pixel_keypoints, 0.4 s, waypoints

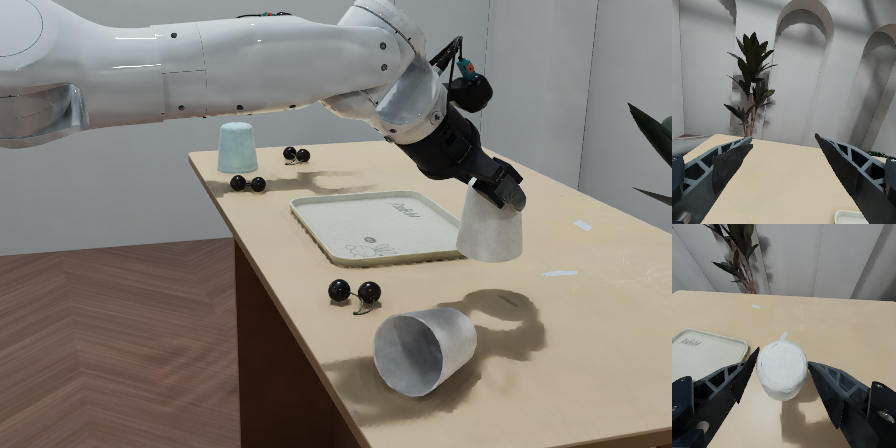R 182 -36 993, 60 47 65, 52 38 -76, 62. L 25 -280 1515, 97 -6 24, 25 11 -96, 80. Camera 387, 0 -96 -30

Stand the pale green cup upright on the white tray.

R545352555591361547609421585 L423266448499243434495292436
